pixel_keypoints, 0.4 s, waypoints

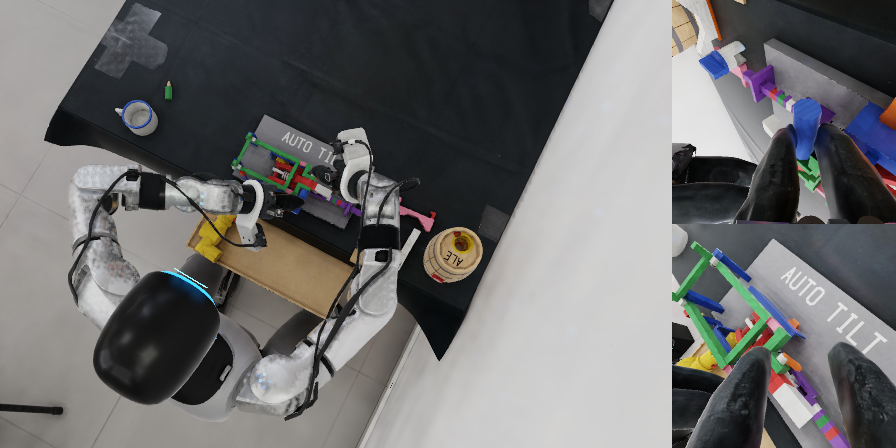R -16 -102 1157, -53 -33 78, 84 -26 47, 33. L -76 -37 1179, 75 4 66, -64 -19 74, 13. Camera 1220, 0 -19 -98

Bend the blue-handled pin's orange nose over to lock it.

R528445500477421498504411501 L405465500452467504467474496
